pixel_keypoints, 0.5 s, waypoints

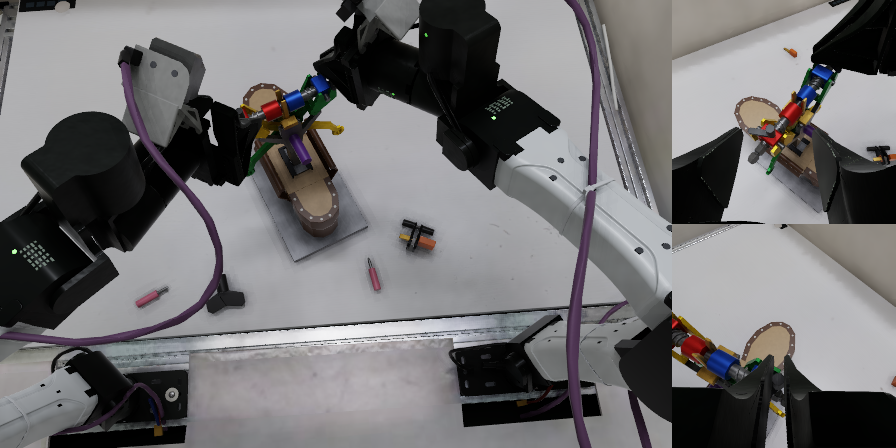R -15 -201 620, -80 -46 39, 57 -78 25, 9. L -119 -123 557, 43 -76 48, 90 40 -17, 60. Camera 804, -1 -33 -94

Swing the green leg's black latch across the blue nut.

R566304498471282490480260490 L329452500426355499360313501
